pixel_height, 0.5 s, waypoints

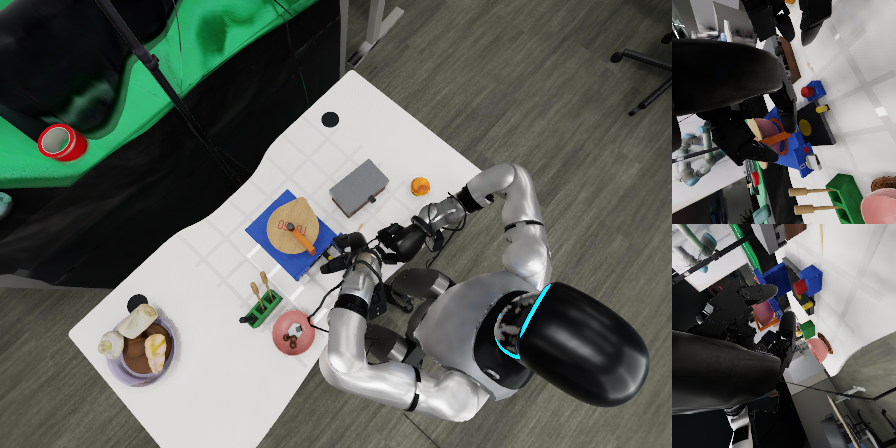R 115 840 159, -70 64 30, -34 8 -94, 27, tips -9 68 128, 0 106 125, -44 51 62. L -19 775 83, -88 45 -17, -37 -86 -36, 32, tips -15 -66 127, -14 -108 125, -52 -48 59. Camera 950, 0 97 24, 100 0 0

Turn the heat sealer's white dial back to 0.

R385239113500499500507t500501500i500499500 L321282118476555550498t500499500i500501500
